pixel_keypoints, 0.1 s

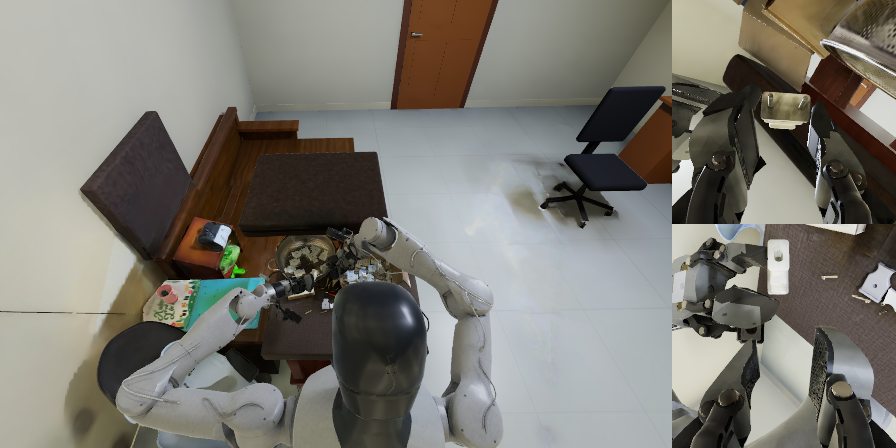R -29 170 1027, -67 57 48, 71 30 63, 34. L -100 203 1062, 78 -18 60, -62 -3 79, 29. Camera 1078, -2 -66 -75

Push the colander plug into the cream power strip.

R512548505484573508493576501 L445606498472587486476589504
